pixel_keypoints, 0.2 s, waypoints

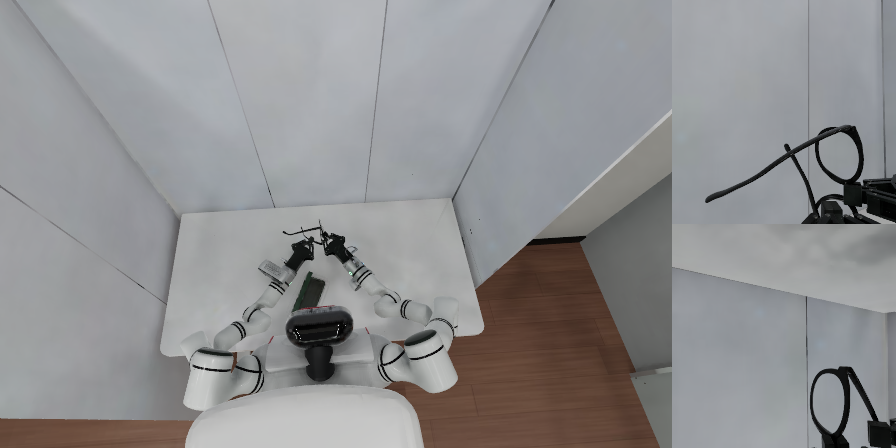R -39 41 1278, -65 -67 37, -76 58 -28, 5. L -89 57 1277, 52 -76 39, 85 46 -26, 0. Camera 1363, -1 -48 -88

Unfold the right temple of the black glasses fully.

R511552500491515499487519501 L457566515479531521474527520
